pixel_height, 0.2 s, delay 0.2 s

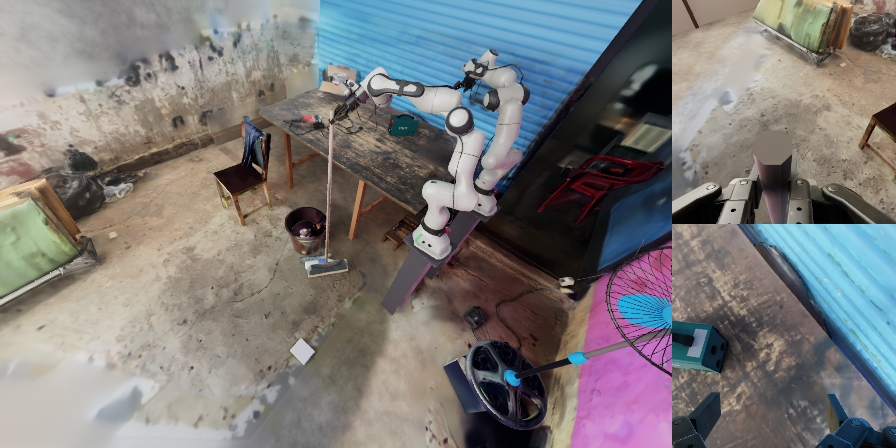R 1009 689 2016, -9 88 47, 98 -1 20, 88. L 26 639 1293, -72 66 -22, -22 8 97, 23. Camera 1109, 6 75 65, 100 -8 0

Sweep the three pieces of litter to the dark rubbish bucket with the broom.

R458092420 L333119502500500501477
